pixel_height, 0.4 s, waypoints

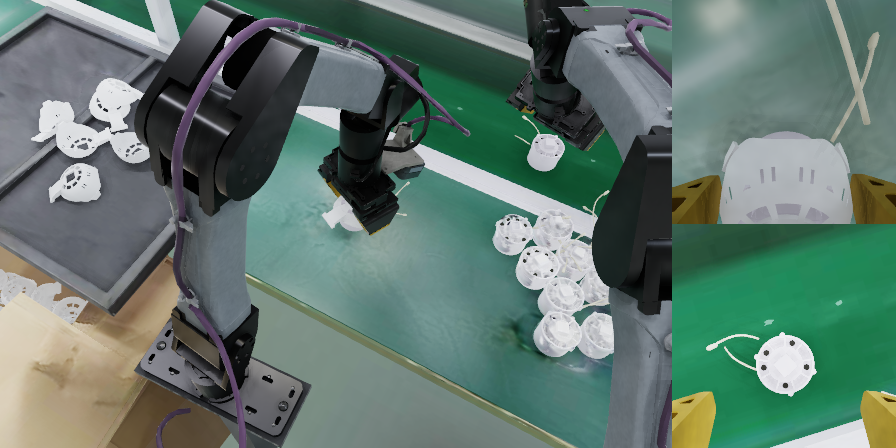R 320 592 563, 37 86 34, 69 -1 -73, 72. L 29 671 464, -1 100 -1, 56 0 -83, 61. Camera 698, 0 84 54, 100 0 0

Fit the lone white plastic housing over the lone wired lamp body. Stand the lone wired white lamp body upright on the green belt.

R558120106500500500501 L356210023499500500521
